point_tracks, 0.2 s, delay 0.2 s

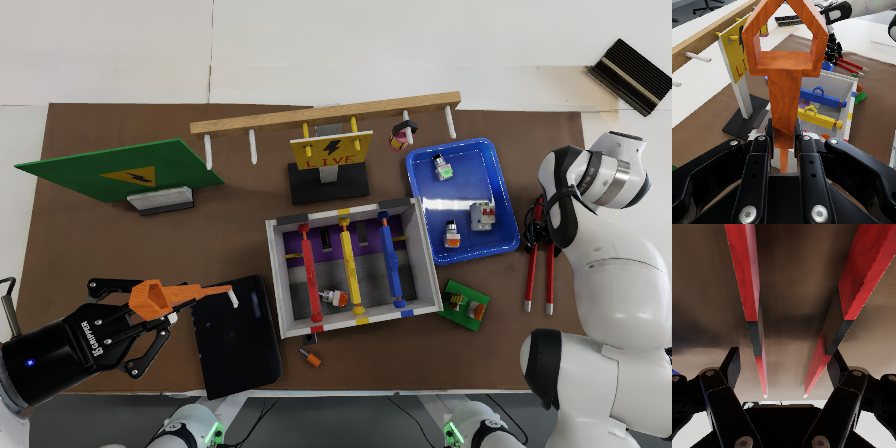R 576 80 862, -11 77 63, 99 14 0, 73. L -210 99 418, 72 -35 59, 52 85 -13, 20. Camera 866, 2 -15 -99
0: (565.6, 219.1, 0.787)
1: (524.4, 250.1, 0.862)
2: (557.4, 254.9, 0.862)
10: (73.2, 349.2, 0.347)
11: (188.5, 310.0, 0.415)
12: (175.1, 284.1, 0.421)

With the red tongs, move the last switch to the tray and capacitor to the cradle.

0: (563.9, 219.2, 0.793)
1: (523.3, 250.0, 0.869)
2: (556.3, 254.8, 0.868)
10: (73.1, 349.0, 0.347)
11: (185.1, 303.4, 0.417)
12: (178.3, 290.3, 0.419)
